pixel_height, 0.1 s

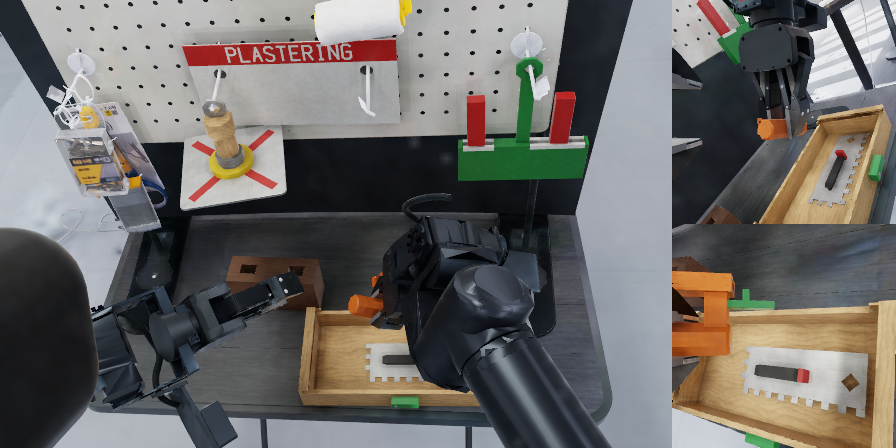R -31 752 481, -39 89 24, -3 25 -97, 24. L -143 655 453, 72 38 58, -59 78 21, 38. Camera 883, -9 76 64, 99 12 0

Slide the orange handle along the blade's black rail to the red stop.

R384308131500500500487 L302313198505492499499
